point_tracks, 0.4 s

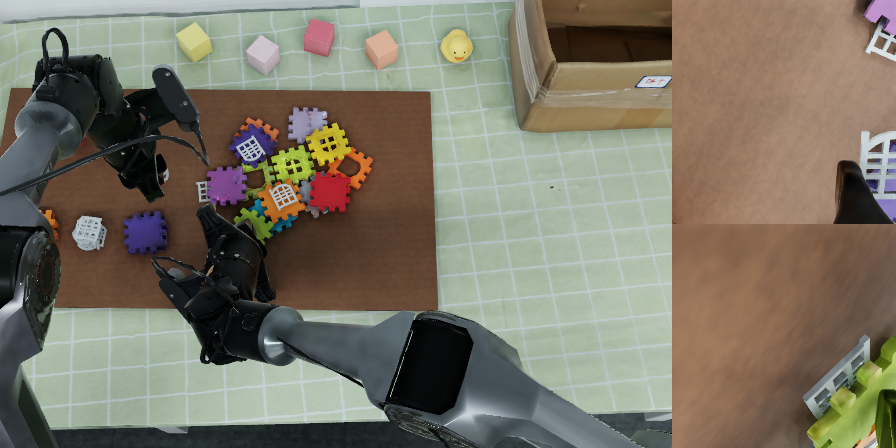R -121 7 996, 0 -44 90, -50 -78 -38, 0. L -236 -67 964, 7 32 94, 50 81 -31, 27. Camera 971, 0 -34 -94
0: (232.0, 275.9, 0.889)
1: (247.4, 235.3, 1.000)
2: (238.9, 223.5, 0.992)
10: (115.8, 128.8, 0.850)
11: (156.4, 185.4, 0.956)
12: (140.7, 156.1, 0.971)

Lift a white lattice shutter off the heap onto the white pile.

0: (234.5, 277.8, 0.895)
1: (251.0, 239.4, 1.007)
2: (242.6, 227.5, 1.000)
10: (60.2, 165.3, 0.846)
11: (106.2, 213.9, 0.954)
12: (94.8, 191.1, 0.965)
